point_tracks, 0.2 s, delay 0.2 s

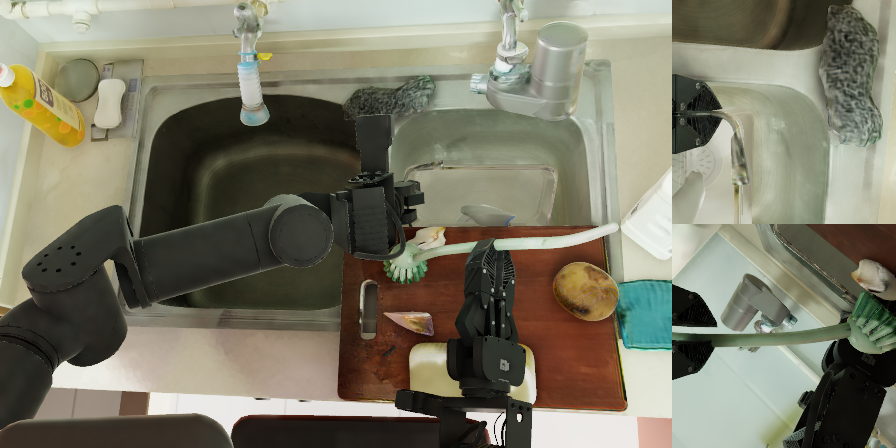R 182 31 792, 12 -94 32, -78 -29 -56, 13. L 113 -56 1047, 32 -20 93, 94 -2 -33, 2. Camera 1186, -16 -27 -95
0: (482.9, 350.3, 0.754)
1: (497.1, 253.6, 0.801)
2: (479.1, 246.1, 0.783)
10: (389.3, 201.7, 0.935)
11: (414.7, 188.6, 1.043)
12: (401.0, 189.0, 1.050)

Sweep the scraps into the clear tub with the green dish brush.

0: (476.1, 345.9, 0.789)
1: (486.4, 252.0, 0.833)
2: (476.2, 247.6, 0.821)
10: (389.6, 201.8, 0.935)
11: (414.2, 188.6, 1.043)
12: (401.8, 189.0, 1.050)
